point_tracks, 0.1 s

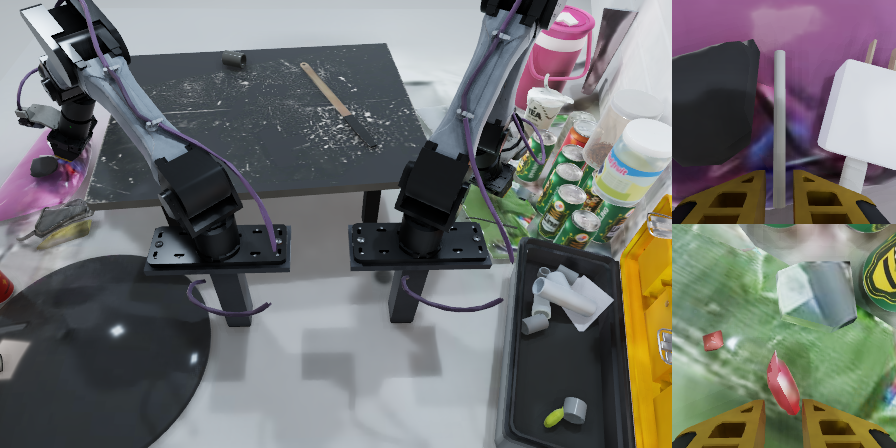R 351 -79 1005, 45 39 80, 66 46 -59, 14. L -611 -161 1037, -54 52 67, 5 -76 64, 9. Camera 770, 2 -64 -77
0: (484.7, 161.2, 0.909)
1: (488.4, 185.0, 1.016)
2: (501.7, 191.5, 0.995)
10: (75.9, 117.8, 0.957)
11: (70.5, 149.2, 1.046)
12: (65.0, 157.7, 1.027)

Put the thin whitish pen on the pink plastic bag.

0: (484.7, 161.2, 0.909)
1: (487.2, 184.5, 1.017)
2: (503.0, 192.1, 0.994)
10: (75.5, 117.8, 0.957)
11: (71.1, 147.4, 1.050)
12: (63.6, 159.2, 1.024)
